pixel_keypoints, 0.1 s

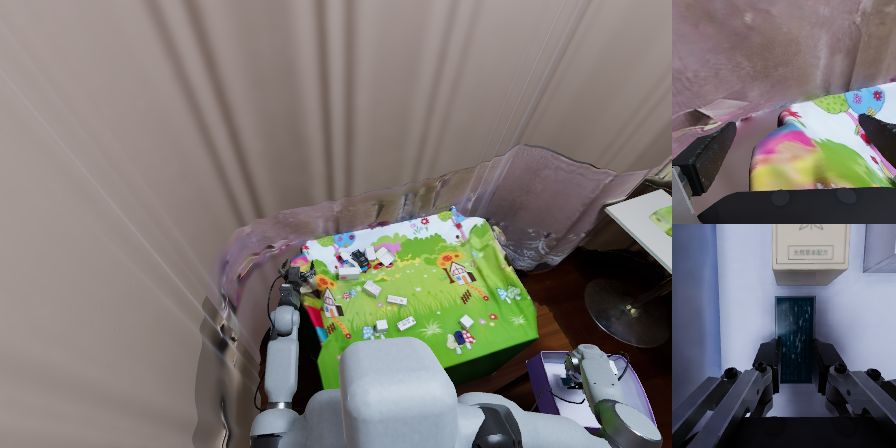R 899 610 1239, 28 61 74, -4 78 -63, 25. L -149 149 1335, 8 -59 80, 100 4 -7, 100. Camera 1290, -3 -62 -78

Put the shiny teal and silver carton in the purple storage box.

R740723504730731498732740510
